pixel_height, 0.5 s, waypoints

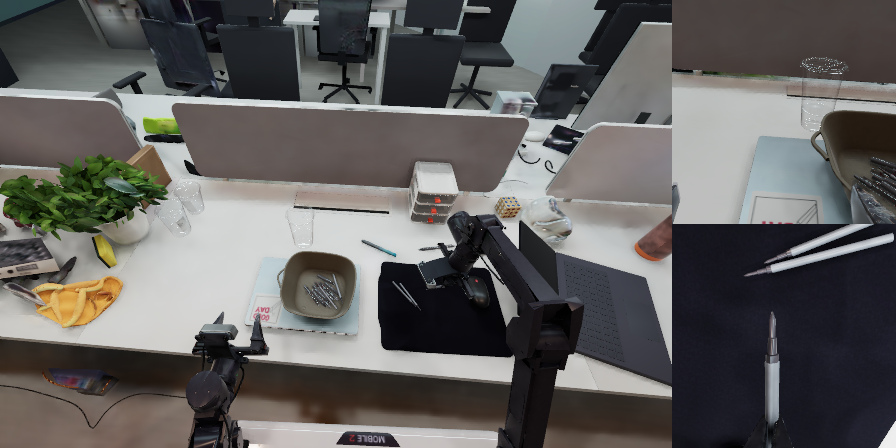R 315 763 439, -11 99 -2, -23 -1 97, 5. L -225 694 303, 4 4 100, 100 -7 -4, 86. Camera 859, 0 75 66, 100 -1 0

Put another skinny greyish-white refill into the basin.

R397268195513522512495 L239319165
